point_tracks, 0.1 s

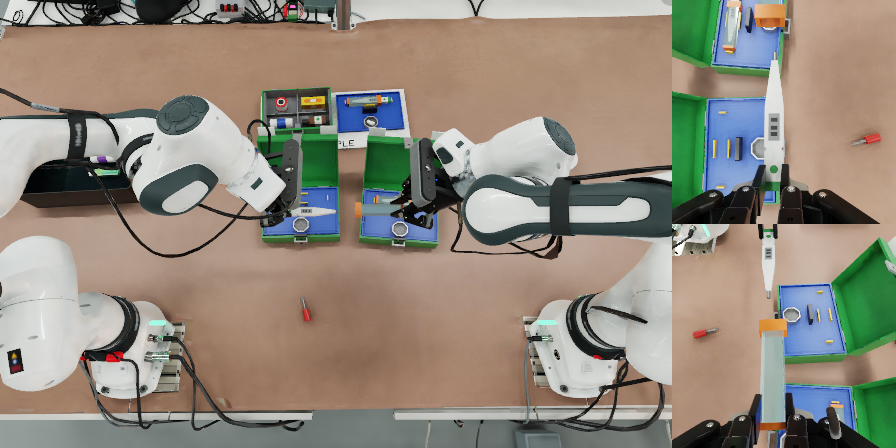R 131 -33 856, -56 27 78, 2 -94 34, 23. L -108 -30 849, 28 33 90, 0 94 -35, 16. Camera 1034, -1 -35 -94
0: (440.1, 189.8, 0.762)
1: (397.4, 218.0, 0.848)
2: (396.7, 199.5, 0.863)
10: (259.2, 186.3, 0.741)
11: (284.7, 217.9, 0.843)
12: (285.4, 202.1, 0.855)

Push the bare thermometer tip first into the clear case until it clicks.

0: (440.5, 189.4, 0.761)
1: (397.5, 212.8, 0.851)
2: (397.1, 204.0, 0.858)
10: (268.6, 186.1, 0.744)
11: (292.9, 213.9, 0.849)
12: (293.2, 205.3, 0.856)
